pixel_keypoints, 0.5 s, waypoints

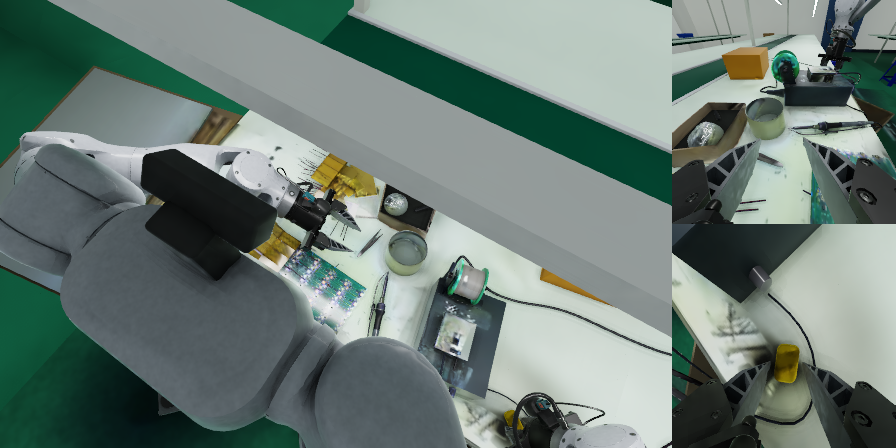R 352 391 709, -7 27 96, 92 -36 17, 37. L 33 34 781, 82 48 31, -35 85 -39, 49. Camera 820, 0 -42 -91

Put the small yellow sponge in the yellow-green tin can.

R721826501673804504688792498 L468483500510547498522501502
